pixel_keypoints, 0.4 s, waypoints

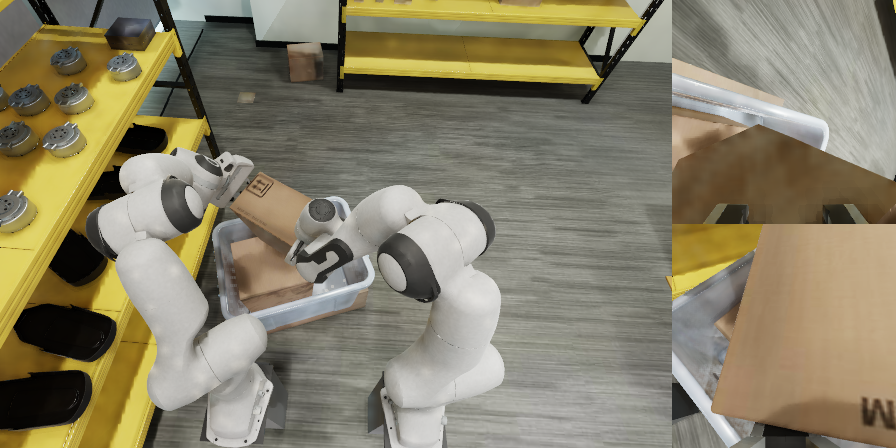R -108 56 1161, -26 32 91, 46 -79 41, 0. L -325 -126 1292, 60 26 76, 63 -73 -25, 37. Camera 1559, 2 -55 -84

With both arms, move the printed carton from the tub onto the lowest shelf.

R451502473443528470445516474 L347473433385467435378493440
